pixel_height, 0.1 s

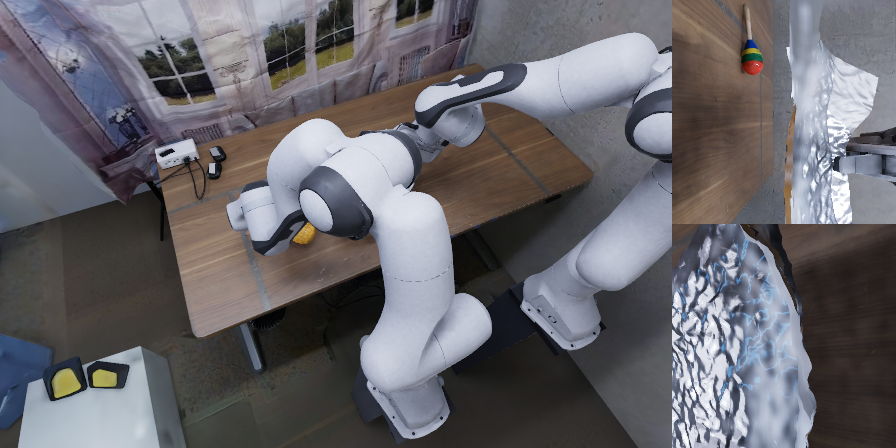R 182 792 695, -55 81 -22, 75 59 29, 2. L -20 825 610, 90 15 40, 14 -99 5, 53. Camera 1017, 0 85 52, 100 0 0

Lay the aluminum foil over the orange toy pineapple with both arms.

R398163225500500500498 L329193191500500500460
